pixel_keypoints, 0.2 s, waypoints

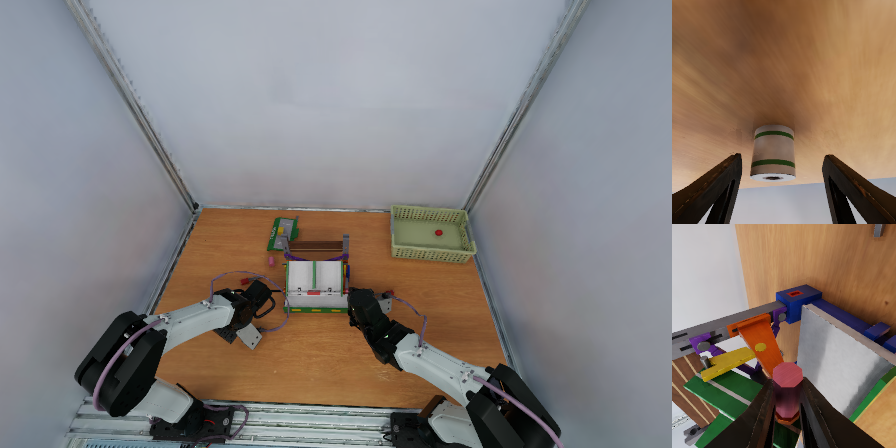R 47 202 826, -25 -29 92, -1 96 30, 16. L -327 306 862, -45 37 81, -48 67 -57, 55. Camera 895, 0 -63 -77

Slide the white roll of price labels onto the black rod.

R530637499516597503516605497 L401639514386662511404627515
